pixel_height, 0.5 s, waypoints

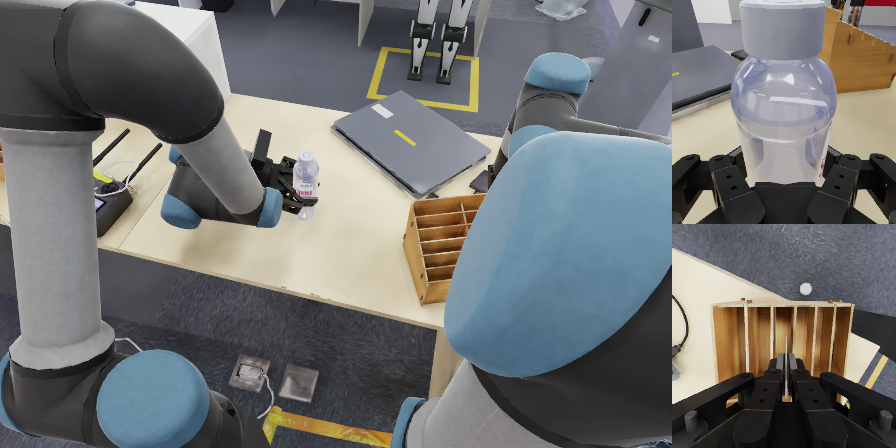R 298 599 519, 0 100 0, 16 0 -99, 3. L -46 682 655, 91 42 -4, -4 0 -100, 42. Camera 753, 0 77 64, 100 0 0

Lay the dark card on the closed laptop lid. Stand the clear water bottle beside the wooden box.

R515174258501500500497 L315185095500500500460
